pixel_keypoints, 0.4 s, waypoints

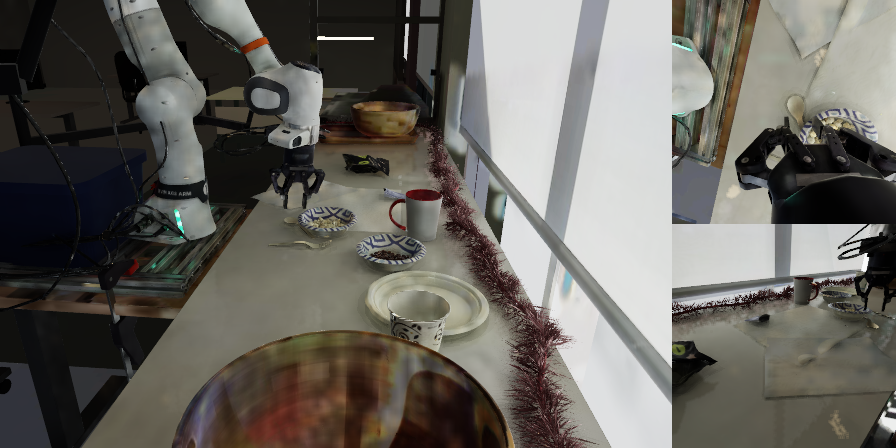R -106 -52 1252, -11 89 43, 96 -1 27, 45. Camera 477, 0 -93 -37

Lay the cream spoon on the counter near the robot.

R460402516443468510467464525
